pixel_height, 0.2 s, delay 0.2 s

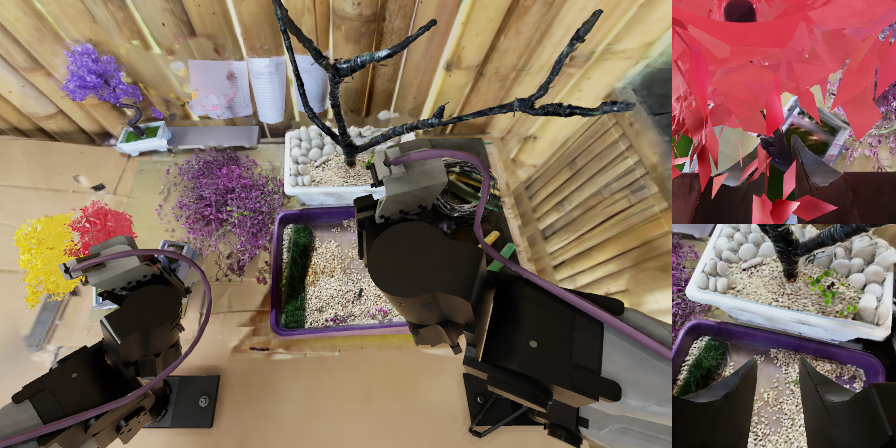R 47 355 185, -26 32 91, 96 -1 27, 31. L -316 478 146, -47 23 85, 88 5 47, 15. Camera 547, -1 91 42, 100 1 0

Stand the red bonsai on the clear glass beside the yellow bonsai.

R371211192500500500501 L158264064498500501485
